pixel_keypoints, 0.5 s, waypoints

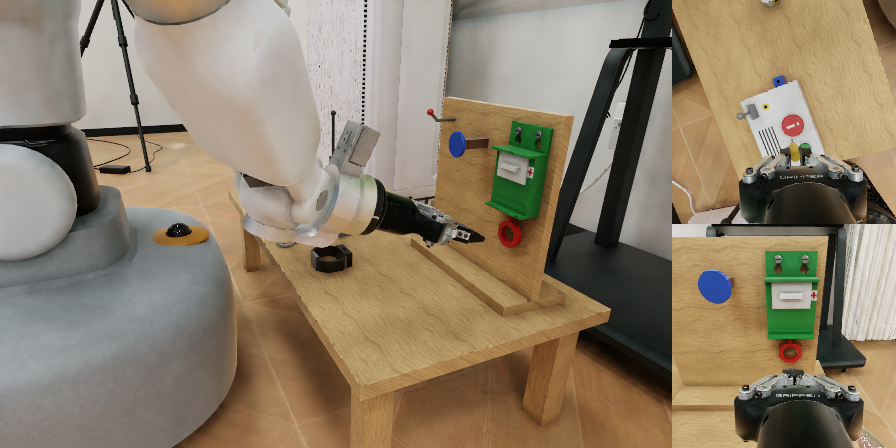R 197 18 600, 88 21 42, 34 35 -88, 0. L -83 -214 1095, 23 87 43, -97 25 2, 13. Camera 559, 0 -93 -36

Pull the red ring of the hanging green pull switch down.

R572491499638515500647523500 L478309450487384452495382452
